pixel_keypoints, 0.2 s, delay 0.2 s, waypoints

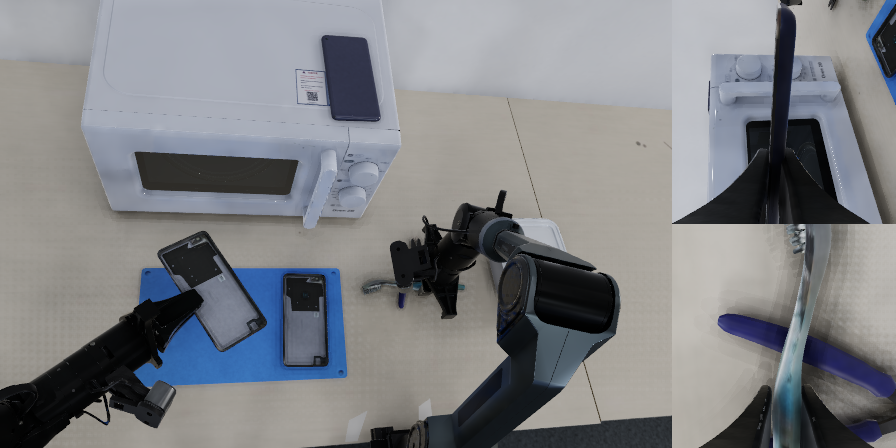R 156 110 945, -20 48 85, -11 -88 46, 14. L -182 99 670, 66 -48 58, -35 49 80, 6. Camera 867, 21 -42 -88

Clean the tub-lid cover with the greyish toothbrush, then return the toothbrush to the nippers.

R614545487589596492587581485 L271708499355622496358614503
